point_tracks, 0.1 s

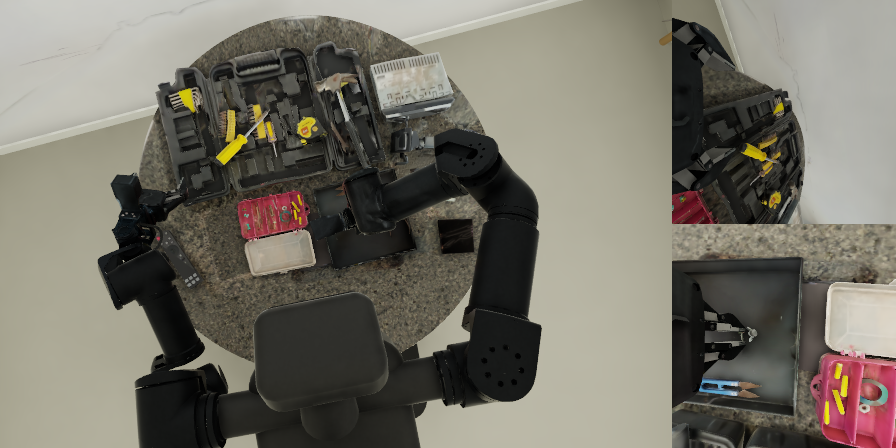R 64 -12 1259, 0 7 100, -31 -95 6, 16. L -411 -116 1136, 9 -76 64, 99 10 -2, 107. Camera 1270, 0 -7 -100
0: (363.1, 215.3, 1.140)
1: (362.5, 225.8, 1.258)
2: (358.2, 212.8, 1.260)
10: (144.9, 212.7, 1.058)
11: (188.9, 177.7, 1.134)
12: (136.2, 172.4, 1.137)

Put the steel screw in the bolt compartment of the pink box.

0: (363.0, 214.3, 1.122)
1: (361.4, 222.1, 1.241)
2: (359.0, 214.8, 1.242)
